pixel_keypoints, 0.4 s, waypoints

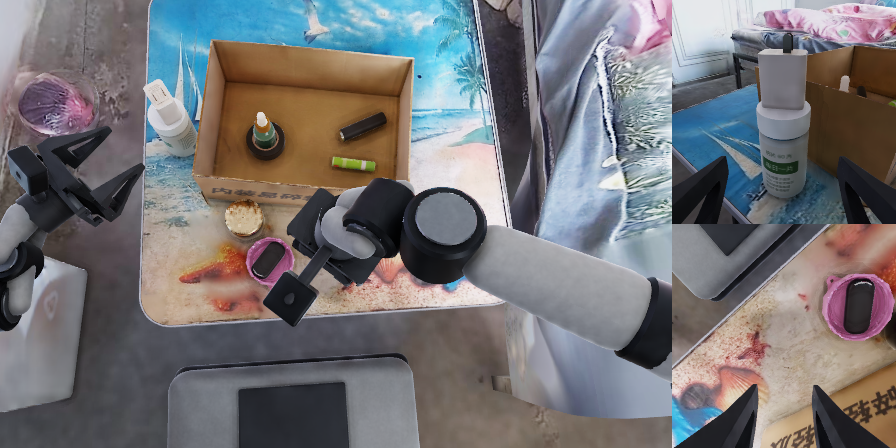R -7 43 622, -14 35 93, -80 -59 10, 33. L -291 -97 670, 72 -65 23, 69 72 -13, 69. Camera 737, 5 -24 -97

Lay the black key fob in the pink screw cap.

R509500496509567498478532497 L210478500307429500264357500
